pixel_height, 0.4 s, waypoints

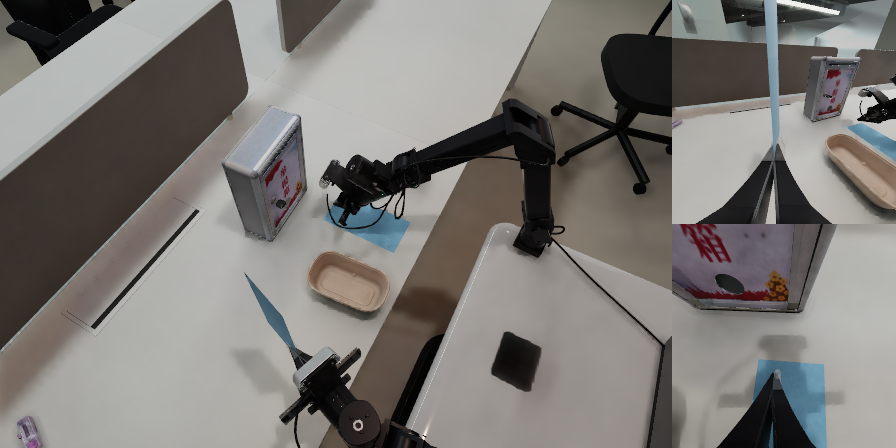R 4 903 629, -58 77 25, 40 0 91, 0. L -73 774 216, -66 7 75, 75 -1 66, 2. Camera 956, 0 85 53, 100 0 0

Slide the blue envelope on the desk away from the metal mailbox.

R327207012500500500500 L295352182500500500498
